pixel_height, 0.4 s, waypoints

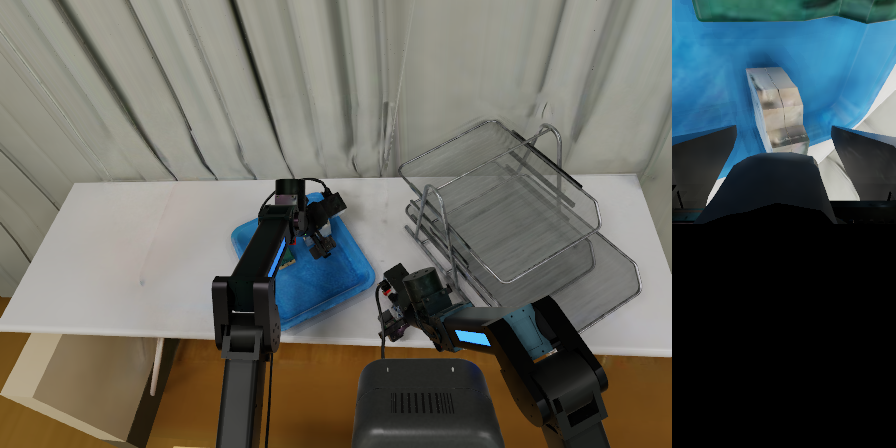R 13 936 463, -33 78 53, -85 0 -53, 67. L -173 913 681, 17 82 54, -47 -42 78, 78. Camera 956, -11 80 60, 99 14 0

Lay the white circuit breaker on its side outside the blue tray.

R402307021501500500483 L317229036499499501482
